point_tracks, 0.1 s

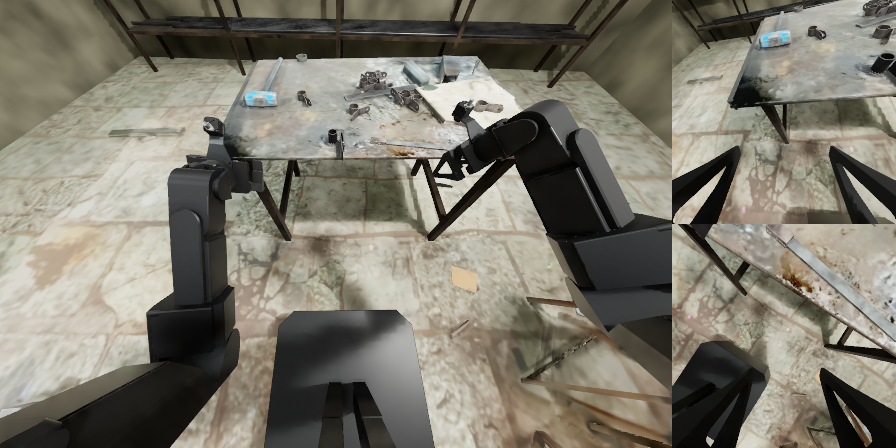R 282 -144 472, -24 11 97, 84 -48 26, 76. L -240 -136 464, -8 -44 89, 99 6 12, 99. Base. Camera 420, -1 -49 -87
0: (500.0, 141.4, 0.356)
1: (435.0, 174.7, 0.459)
2: (461.1, 159.2, 0.484)
10: (214.8, 180.2, 0.357)
11: (263.7, 171.0, 0.471)
12: (212.9, 166.6, 0.457)
base: (0.000, 0.000, 0.000)

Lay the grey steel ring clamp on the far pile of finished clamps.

0: (500.0, 141.4, 0.356)
1: (435.0, 174.7, 0.459)
2: (461.0, 159.3, 0.484)
10: (215.0, 180.2, 0.357)
11: (263.8, 171.0, 0.471)
12: (213.1, 166.7, 0.457)
base: (0.010, 0.000, 0.007)
